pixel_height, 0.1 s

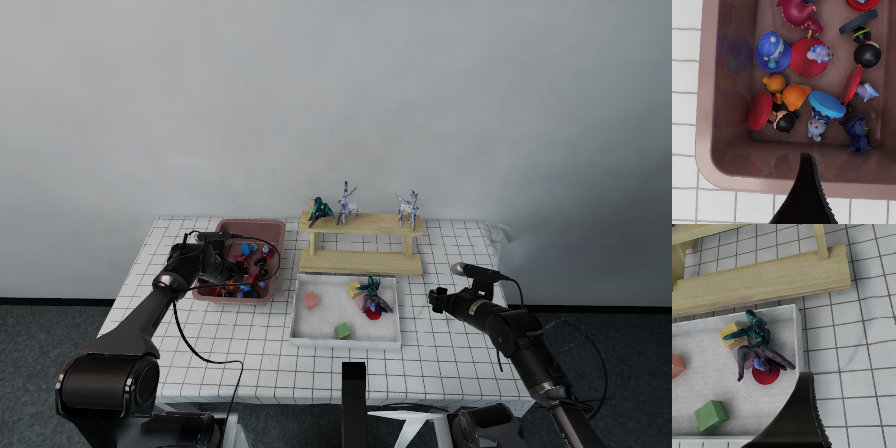R 260 651 344, -15 74 65, 96 25 -7, 63. L -277 717 439, 1 92 38, 100 0 -1, 58. Camera 882, 1 76 66, 100 -1 0

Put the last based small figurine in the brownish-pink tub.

R416274228464497503481 L217286189521497500499
